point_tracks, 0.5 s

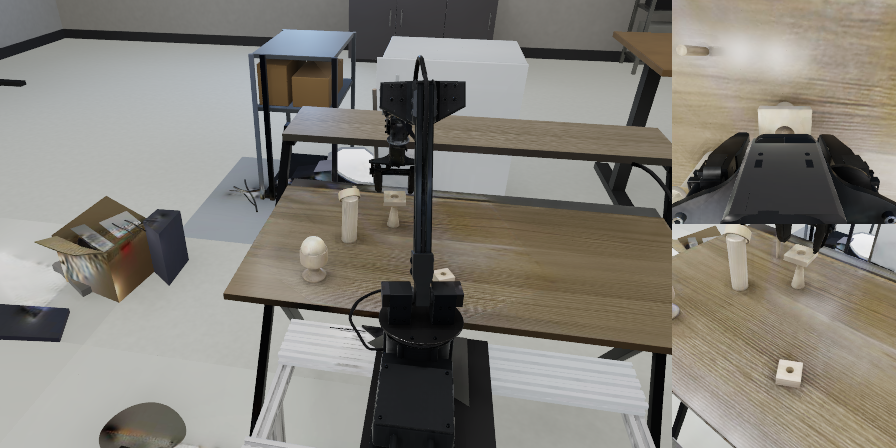R 114 -73 1013, 1 83 55, 100 4 -7, 50. Camera 548, 0 -86 -52
0: (398.6, 127.9, 0.947)
1: (376.9, 185.6, 1.015)
2: (413.3, 186.7, 1.011)

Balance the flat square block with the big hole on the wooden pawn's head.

0: (400.0, 110.1, 0.929)
1: (377.5, 169.6, 0.999)
2: (414.9, 170.7, 0.995)
